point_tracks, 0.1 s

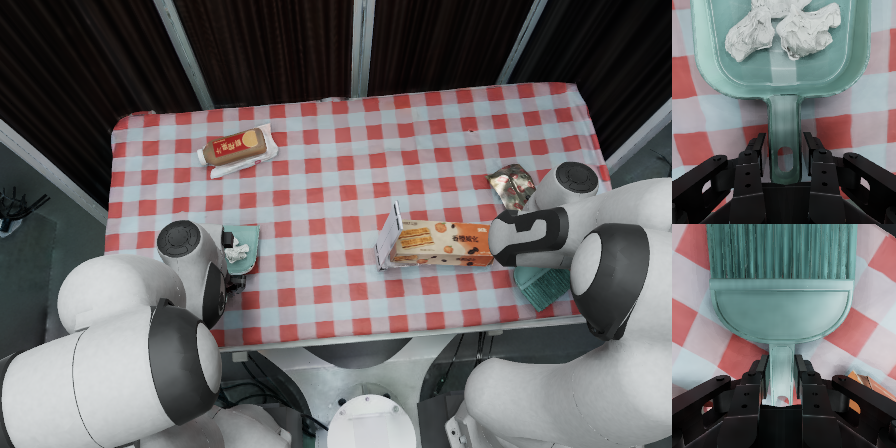R 413 51 1208, 3 40 92, -81 54 -21, 21. L -247 144 1164, 1 37 93, 100 2 -1, 31. Camera 1192, -1 -36 -93
0: (538.3, 225.7, 1.098)
1: (528.3, 241.9, 1.212)
2: (514.7, 251.9, 1.204)
10: (208.3, 275.3, 1.053)
11: (232.9, 291.3, 1.164)
12: (209.1, 290.8, 1.165)

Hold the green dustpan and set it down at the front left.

0: (537.9, 229.2, 1.107)
1: (524.6, 247.3, 1.220)
2: (517.9, 252.1, 1.216)
10: (208.5, 277.4, 1.061)
11: (225.5, 293.4, 1.172)
12: (216.3, 293.1, 1.172)
